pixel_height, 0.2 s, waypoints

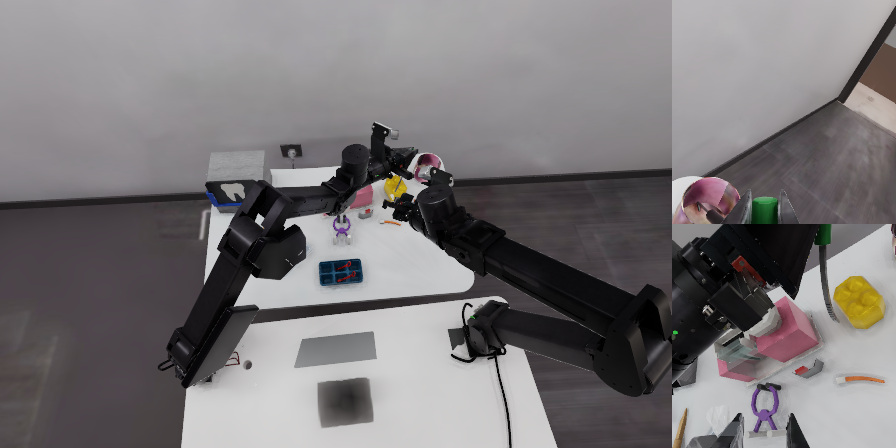R 136 714 422, -32 59 74, 86 51 -4, 21. L 175 722 572, 84 8 54, 52 -40 -75, 12. Camera 931, -1 89 46, 100 2 0

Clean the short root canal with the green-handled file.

R382194241507486522501 L394156224469520480488
